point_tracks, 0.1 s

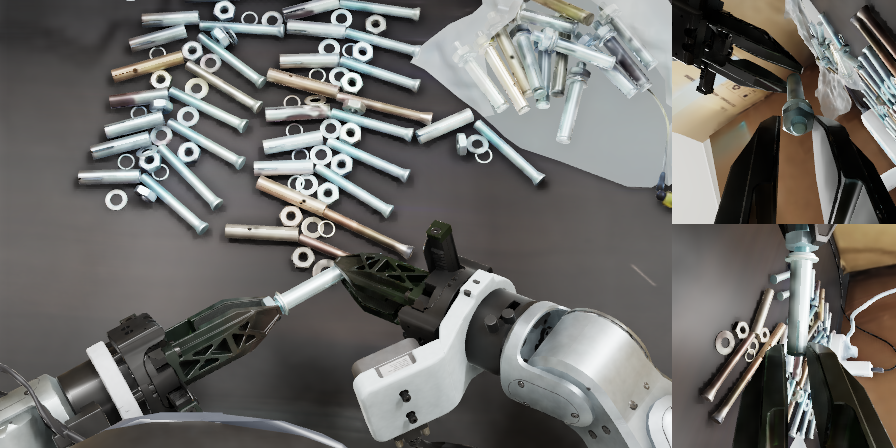R 12 32 693, -75 -28 60, -22 -74 -63, 10. L -49 56 679, 84 -45 30, -40 -15 90, 16. Camera 759, 0 -31 -95
0: (509.0, 335.3, 0.621)
1: (358.6, 289.1, 0.702)
2: (348.8, 256.2, 0.683)
10: (89.5, 404.9, 0.643)
11: (250.4, 305.3, 0.695)
12: (269.1, 318.0, 0.663)

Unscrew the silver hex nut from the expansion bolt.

0: (509.6, 334.6, 0.621)
1: (357.5, 282.9, 0.699)
2: (351.0, 261.2, 0.687)
10: (87.0, 407.8, 0.642)
11: (252.4, 313.4, 0.691)
12: (264.2, 318.3, 0.665)
